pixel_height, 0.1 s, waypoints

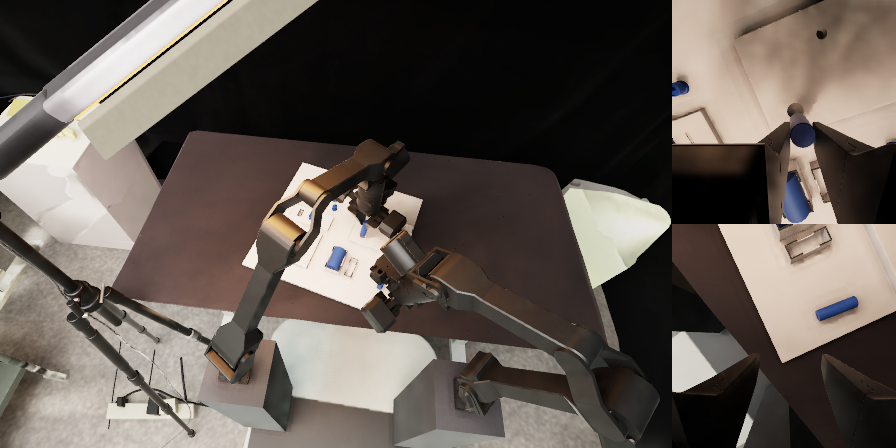R 137 745 316, -25 93 27, 73 0 68, 45. L 97 771 523, 1 100 3, 76 1 -65, 12. Camera 848, 2 83 56, 100 -3 0

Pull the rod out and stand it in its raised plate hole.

R389296102499500500501 L365224071501499500488
